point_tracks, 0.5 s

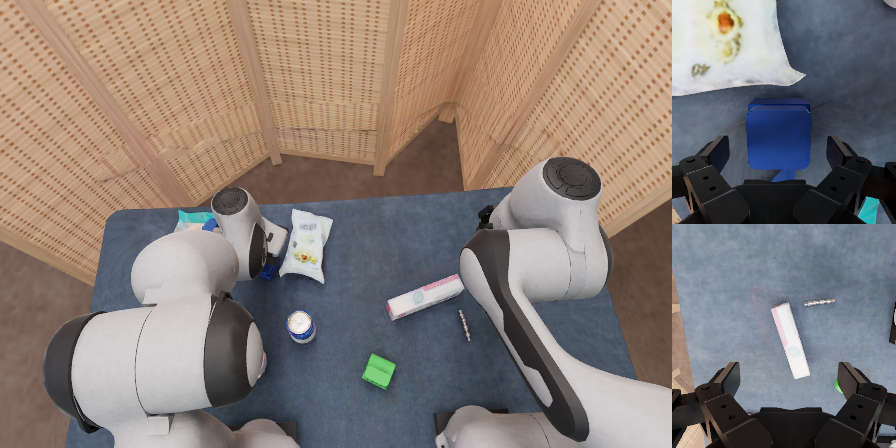R 289 63 823, 0 37 93, 5 93 -37, 85. L -196 88 1106, 2 41 91, -33 87 -38, 85. Camera 1122, -1 -40 -91
0: (507.7, 235.3, 0.711)
1: (479.6, 231.2, 0.842)
2: (489.5, 282.8, 0.804)
10: (252.0, 240.6, 0.997)
11: (253.3, 275.8, 1.087)
12: (269.0, 239.9, 1.126)

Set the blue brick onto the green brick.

10: (255.0, 245.2, 1.026)
11: (256.2, 279.1, 1.116)
12: (271.4, 244.0, 1.155)
